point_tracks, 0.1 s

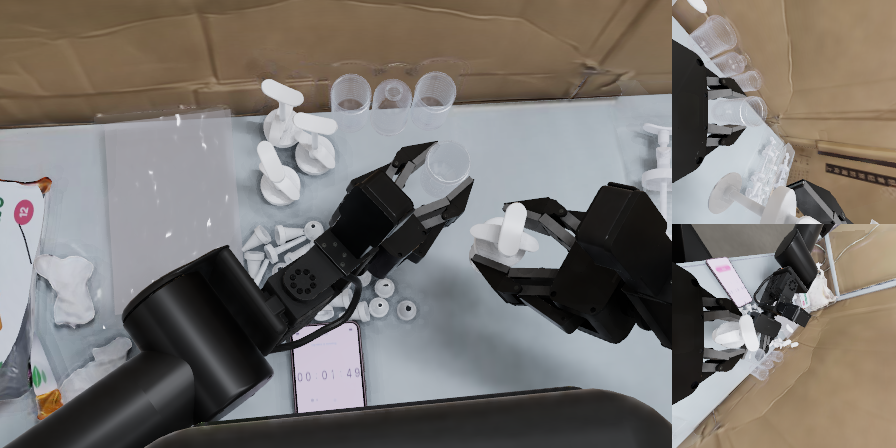R 143 15 708, -65 -27 71, 53 -83 17, 45. L 105 -50 832, 69 -56 47, 68 73 -13, 41. Camera 920, 0 -19 -98
0: (634.0, 288.4, 0.622)
1: (486.3, 274.6, 0.702)
2: (524.3, 210.5, 0.713)
10: (360.7, 242.0, 0.776)
11: (463.9, 195.4, 0.828)
12: (421.2, 151.1, 0.836)

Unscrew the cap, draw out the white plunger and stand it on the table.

0: (647.1, 301.2, 0.645)
1: (522.1, 254.7, 0.732)
2: (535.7, 237.1, 0.735)
10: (391.9, 237.5, 0.783)
11: (468.3, 165.9, 0.839)
12: (452.7, 153.4, 0.841)
